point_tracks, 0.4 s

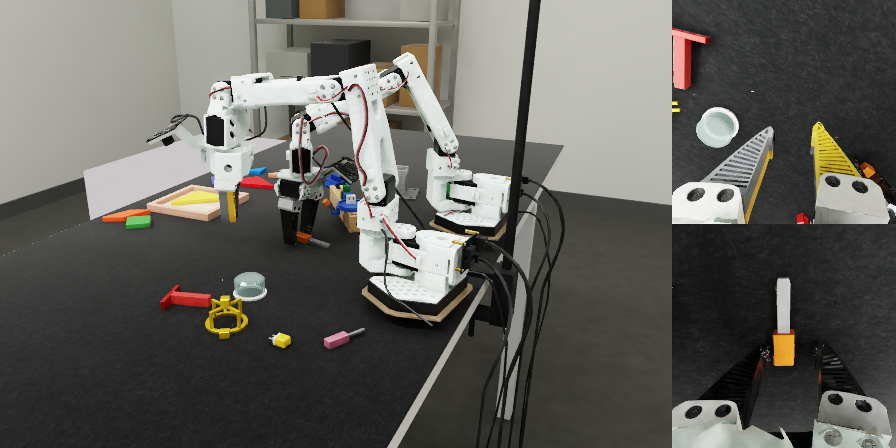R -56 13 900, -2 94 35, -51 29 -81, 27. L -131 -17 797, -5 93 36, -4 -36 93, 21. Camera 340, 0 -94 -35
0: (296.8, 151.5, 0.858)
1: (306.1, 228.3, 0.919)
2: (287.9, 238.1, 0.881)
10: (232.4, 117.0, 0.754)
11: (235.2, 205.0, 0.817)
12: (231.4, 216.2, 0.778)

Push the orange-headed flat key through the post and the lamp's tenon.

0: (295.6, 152.4, 0.857)
1: (304.9, 229.2, 0.918)
2: (286.6, 239.1, 0.880)
10: (232.4, 117.0, 0.754)
11: (235.2, 204.9, 0.817)
12: (231.4, 216.2, 0.778)
